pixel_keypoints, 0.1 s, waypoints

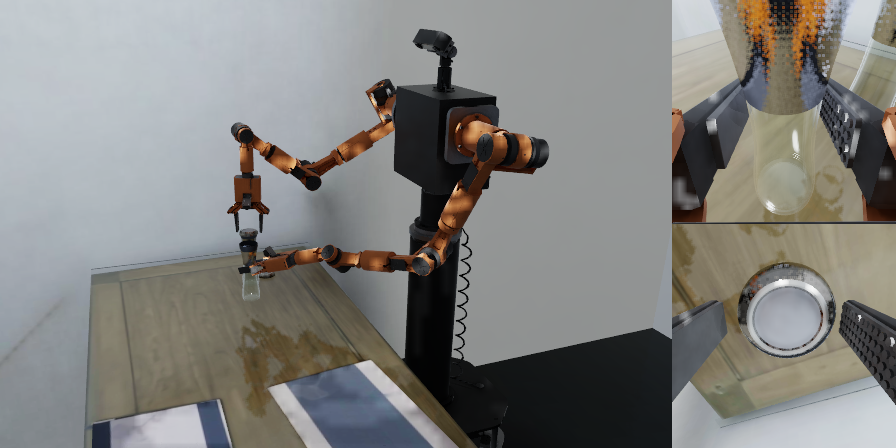R -291 24 2159, -1 93 36, -100 -2 1, 71. L -289 141 2088, -83 17 53, 47 -30 83, 42. Camera 956, 0 -94 -34

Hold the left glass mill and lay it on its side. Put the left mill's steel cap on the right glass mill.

R414452500429504500400502500 L440557500413562492410566508
